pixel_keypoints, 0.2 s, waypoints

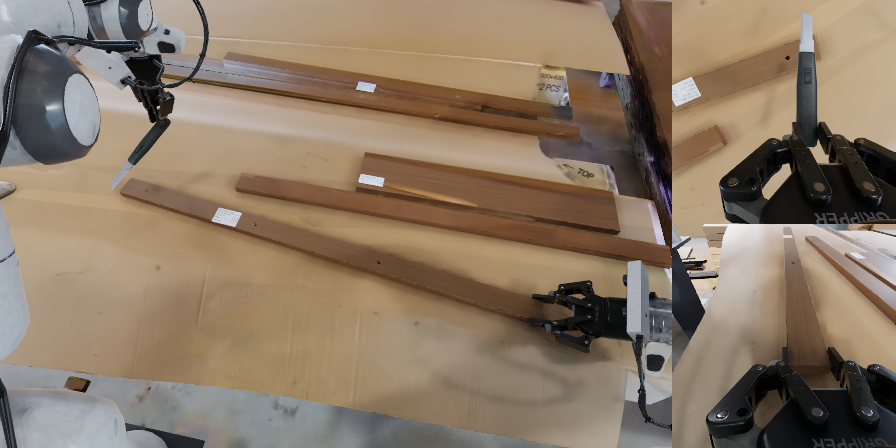R 393 168 841, -84 0 54, 35 -77 53, 49. L -403 -236 973, -8 67 74, -78 -50 38, 26. Camera 812, -1 -58 -82

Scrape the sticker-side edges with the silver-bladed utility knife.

R772640500699640513700621488 L300263492313336488320341499
